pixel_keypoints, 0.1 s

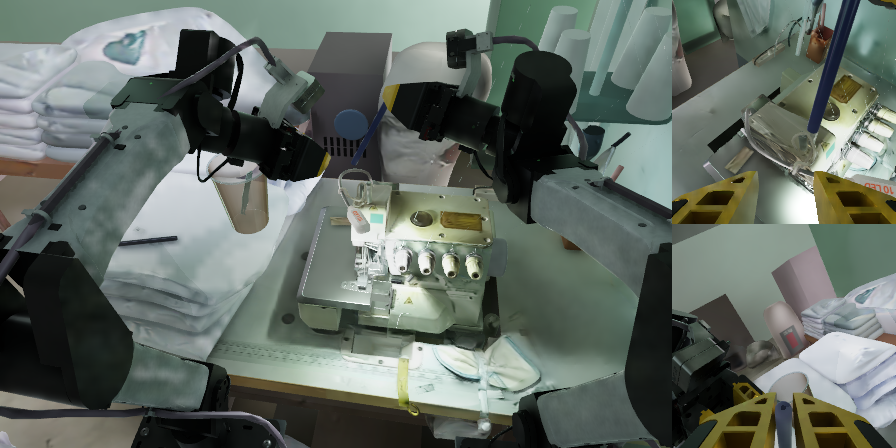R 76 -170 622, -83 -43 37, 49 -21 85, 8. L -28 -96 658, 77 11 63, 52 47 -71, 29. Camera 699, -5 -73 -68

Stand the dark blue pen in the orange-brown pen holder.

R670368442580311465587311454 L384375491471408504448397507
